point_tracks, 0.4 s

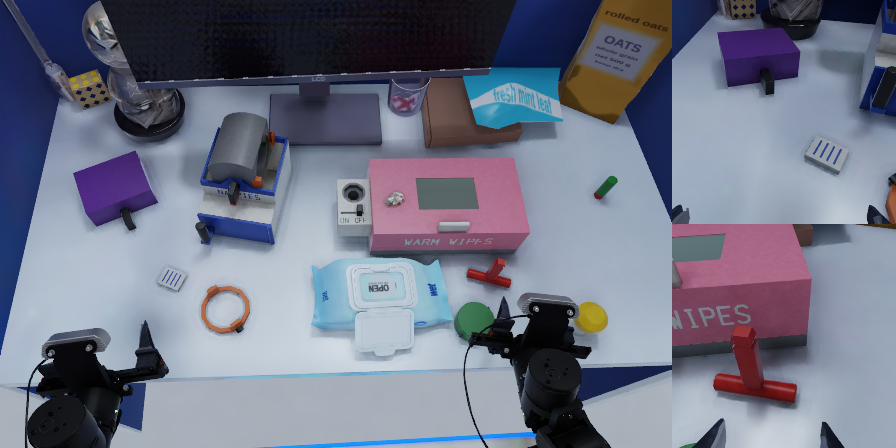R 288 128 810, 7 -65 76, 99 13 2, 46. L -324 160 752, -11 -69 72, 99 -14 2, 88. Camera 851, 2 -46 -89
0: (536.1, 371.8, 0.719)
1: (498.5, 302.9, 0.809)
2: (539.9, 308.4, 0.810)
10: (95.7, 411.8, 0.666)
11: (150.9, 328.5, 0.753)
12: (77.3, 339.0, 0.751)

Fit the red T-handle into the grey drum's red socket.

0: (516.3, 357.0, 0.724)
1: (488.9, 291.8, 0.819)
2: (527.5, 300.5, 0.817)
